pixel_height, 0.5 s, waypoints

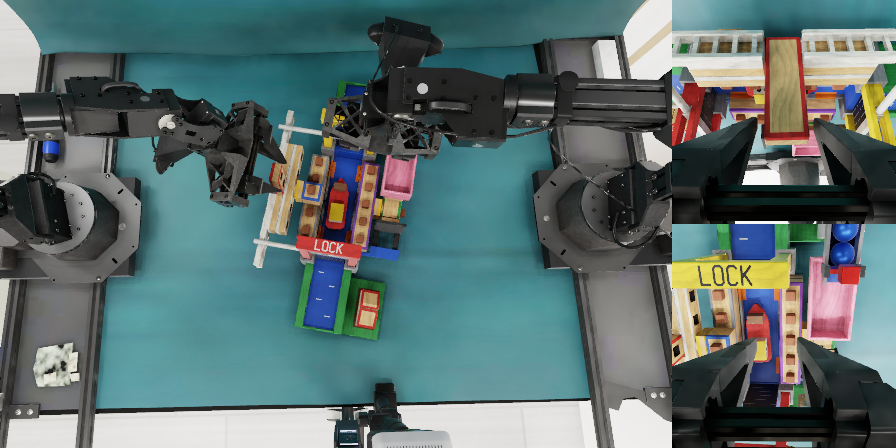R 57 590 245, -4 98 17, 98 7 -19, 30. L -99 646 218, 51 86 -9, 17 0 99, 43. Camera 800, 0 98 21, 100 0 0

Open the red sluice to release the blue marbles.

R419115229479497496499 L274174154500500500502
